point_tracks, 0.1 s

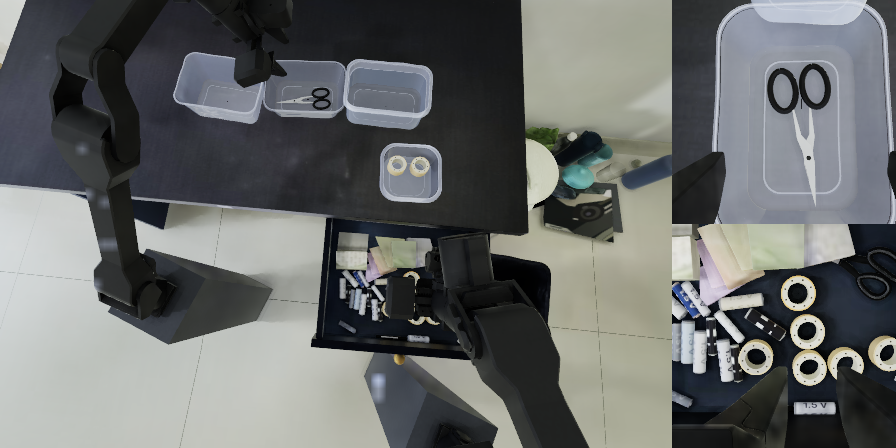R 172 119 578, 3 2 100, 100 7 -3, 19. L -100 -310 614, 48 16 86, -3 99 -16, 63. Camera 675, 0 -22 -98
0: (459.2, 309.1, 0.458)
1: (424.1, 292.2, 0.579)
2: (446.8, 293.8, 0.578)
10: (233.2, 8.7, 0.511)
11: (280.4, 76.0, 0.607)
12: (283.0, 35.2, 0.621)

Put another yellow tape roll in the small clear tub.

0: (450.4, 332.6, 0.505)
1: (419.4, 315.2, 0.625)
2: (440.3, 316.8, 0.624)
10: (233.2, 8.9, 0.511)
11: (280.4, 76.2, 0.608)
12: (283.0, 35.3, 0.621)
